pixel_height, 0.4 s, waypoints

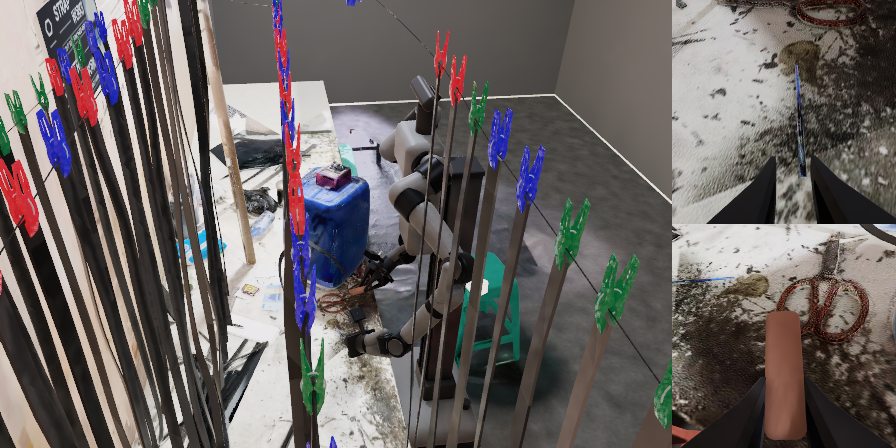R 100 1353 1582, -71 49 -51, -53 12 84, 23. L 43 1369 1340, -44 59 68, 87 9 48, 22. Camera 1405, 0 56 83, 100 0 0

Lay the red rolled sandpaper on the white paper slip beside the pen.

R364290074492469513477 L350333067493519505501
